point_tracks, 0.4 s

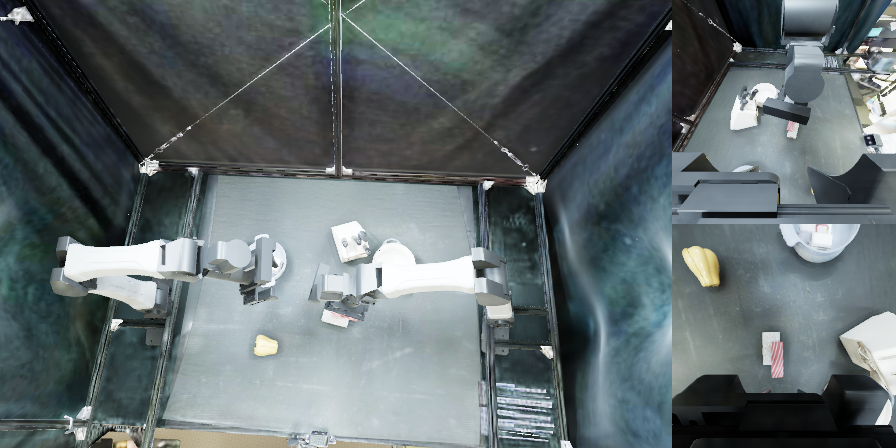R 58 212 1255, -22 29 93, 26 -90 34, 40. L -147 136 1137, 76 22 61, 3 93 -37, 74. Camera 1341, -1 -38 -93
0: (371.8, 299.3, 1.144)
1: (355.5, 317.3, 1.245)
2: (361.2, 295.1, 1.266)
10: (226.9, 273.8, 1.064)
11: (272.5, 301.9, 1.120)
12: (273.4, 262.7, 1.154)

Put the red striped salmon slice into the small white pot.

0: (364.4, 303.4, 1.143)
1: (351.0, 323.0, 1.244)
2: (357.1, 299.2, 1.266)
10: (226.9, 273.8, 1.064)
11: (272.4, 301.9, 1.120)
12: (273.3, 262.8, 1.155)
